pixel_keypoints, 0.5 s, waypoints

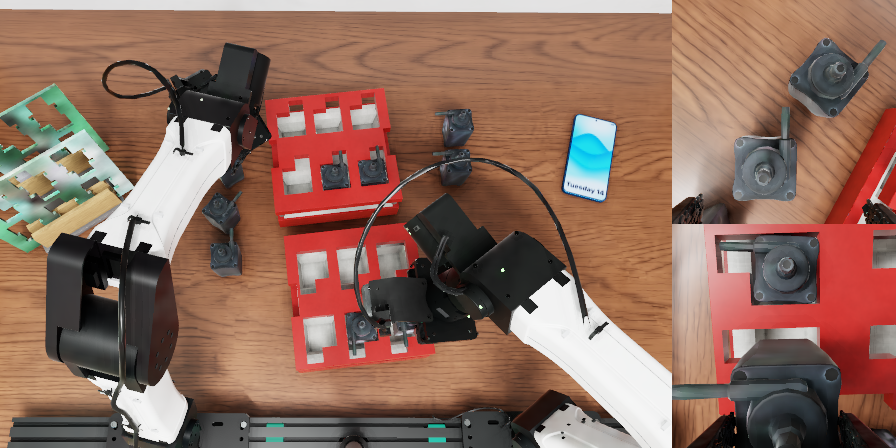R 109 120 753, -27 32 91, -11 -95 30, 42. L -171 -128 855, -24 -9 97, 83 -54 16, 62. Camera 903, 0 -32 -95

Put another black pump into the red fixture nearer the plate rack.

R624607500582645509579622492 L395385526412372524364414520
